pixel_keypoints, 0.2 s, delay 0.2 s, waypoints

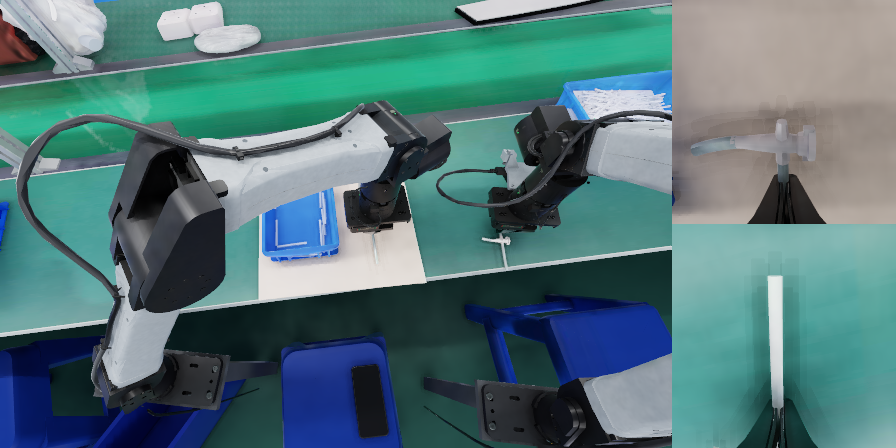R 317 6 579, 5 41 91, 99 7 -8, 3. L 68 7 565, 3 43 90, 99 -10 2, 3. Camera 556, -5 -41 -91

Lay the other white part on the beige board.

R697460504659508501668508502 L543465534542512527533513528
